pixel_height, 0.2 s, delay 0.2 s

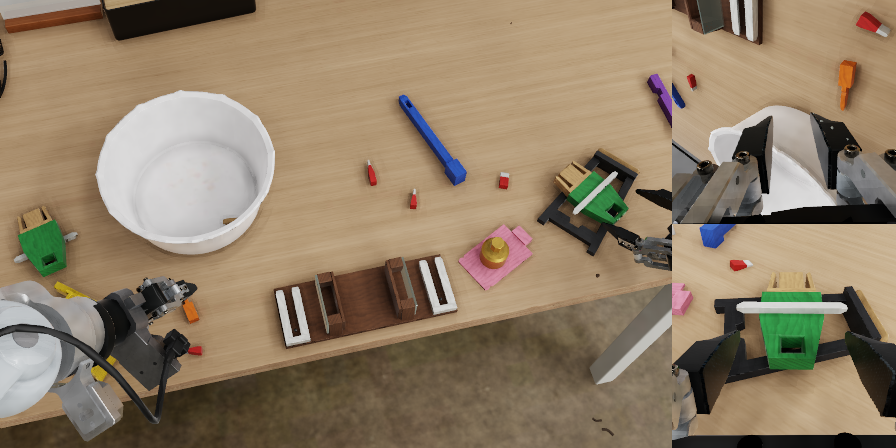R 379 962 506, -57 48 66, 73 -6 68, 70. L -179 901 362, 36 77 53, -76 57 -32, 28. Camera 1010, 0 89 45, 100 0 0

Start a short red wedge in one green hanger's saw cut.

R626211047500500500499 L186306093512558533499
